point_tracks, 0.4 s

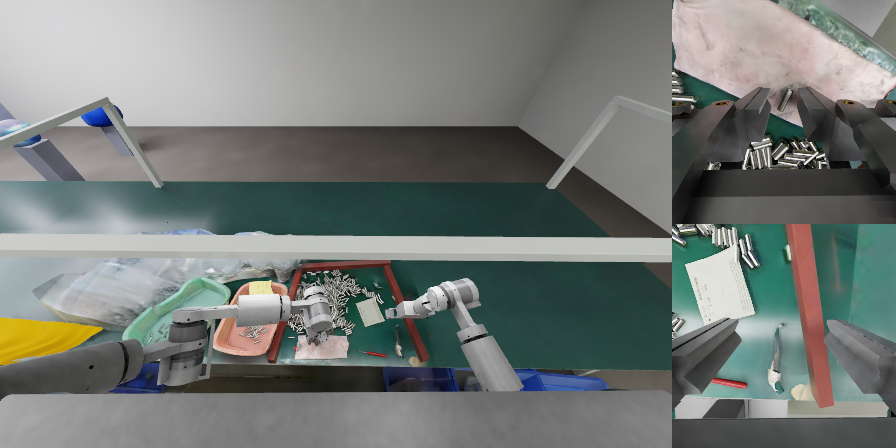R 253 352 874, 0 48 88, 100 -1 0, 74. L -60 450 892, 1 72 69, -90 30 -31, 27. Base. Camera 966, -1 -72 -70
0: (411.2, 311.6, 0.768)
1: (389.9, 316.2, 0.873)
2: (414.5, 315.9, 0.874)
10: (318.9, 326.8, 0.808)
11: (315.1, 342.1, 0.884)
12: (326.2, 336.6, 0.899)
base: (0.000, 0.000, 0.000)

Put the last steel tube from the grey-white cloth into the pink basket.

0: (411.3, 311.6, 0.768)
1: (389.9, 316.2, 0.873)
2: (414.6, 315.9, 0.874)
10: (318.8, 326.4, 0.809)
11: (317.0, 340.7, 0.888)
12: (324.0, 337.2, 0.897)
